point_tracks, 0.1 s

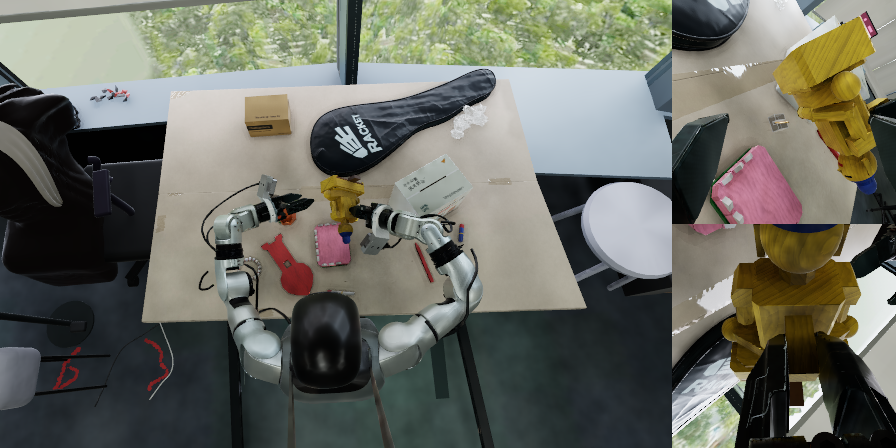R 51 -33 936, -63 -21 75, -75 -13 -65, 16. L -84 -66 962, 87 -32 38, 46 21 -86, 80. Camera 1039, 0 -33 -94
0: (391.0, 220.5, 0.846)
1: (361.1, 212.0, 0.948)
2: (351.1, 209.9, 0.925)
10: (260.2, 213.2, 0.916)
11: (311.3, 201.8, 0.919)
12: (296.6, 196.2, 1.005)

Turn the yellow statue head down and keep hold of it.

0: (384.6, 225.4, 0.859)
1: (355.5, 208.6, 0.952)
2: (349.6, 208.6, 0.939)
10: (260.2, 213.2, 0.916)
11: (311.3, 201.8, 0.919)
12: (296.5, 196.2, 1.005)
